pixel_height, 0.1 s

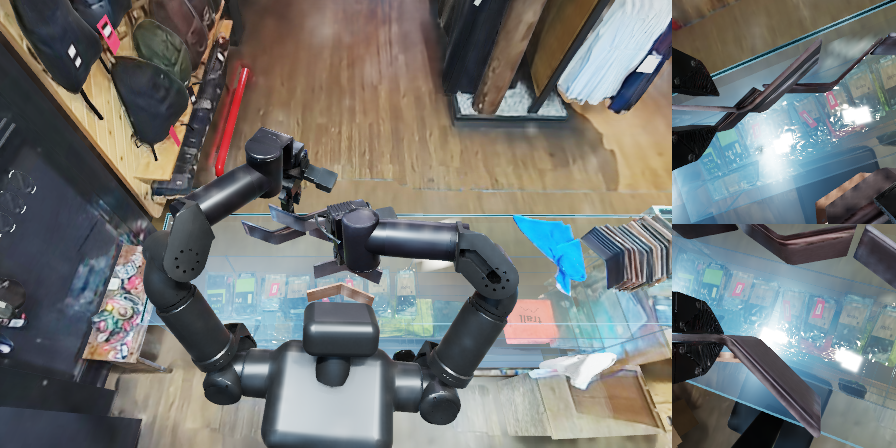R 27 974 433, -7 100 -2, 30 0 -95, 5. L -112 930 586, -3 100 2, -38 1 -92, 27. Camera 1174, 1 87 49, 100 -2 0

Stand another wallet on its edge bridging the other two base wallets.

R340259202500501500495 L292204246501500500501
